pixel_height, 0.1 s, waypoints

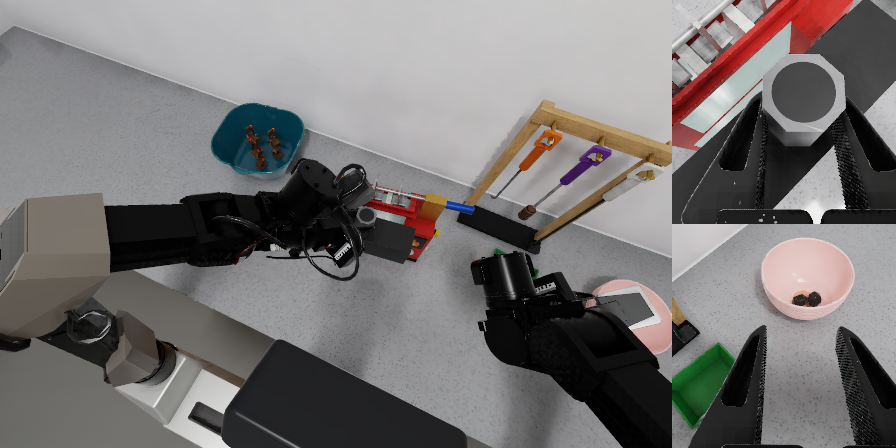R 374 468 77, 90 37 23, 24 1 -97, 39. L 46 484 230, 70 61 38, 47 0 -88, 32. Camera 727, 0 91 42, 100 0 0

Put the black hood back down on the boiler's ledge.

R595312259499499500501 L374179317501499497468
